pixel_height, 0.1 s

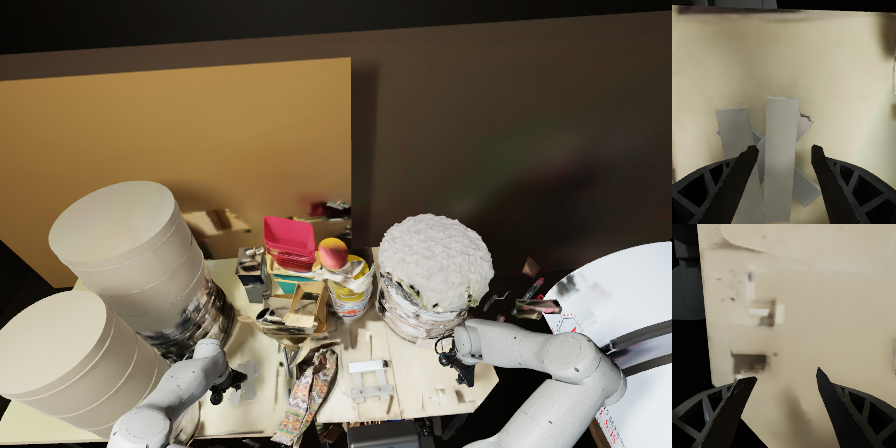R 361 1175 436, 0 100 0, -8 0 100, 50. L -392 1180 395, 1 100 3, -100 1 -6, 44. Camera 1275, -2 71 70, 100 3 0

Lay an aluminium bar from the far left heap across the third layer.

R455374100500500500501 L232389090497507502499
